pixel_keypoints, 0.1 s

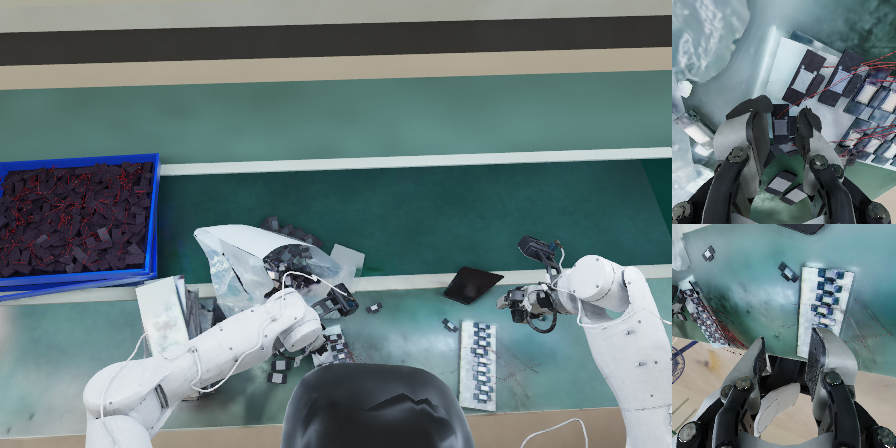R 355 172 1099, -41 27 87, 89 32 32, 34. L -40 266 1218, 18 35 92, 57 72 -39, 18. Camera 1224, 1 -48 -88

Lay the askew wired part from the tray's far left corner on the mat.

R713610500660619501679628499 L470657495485678497479663494
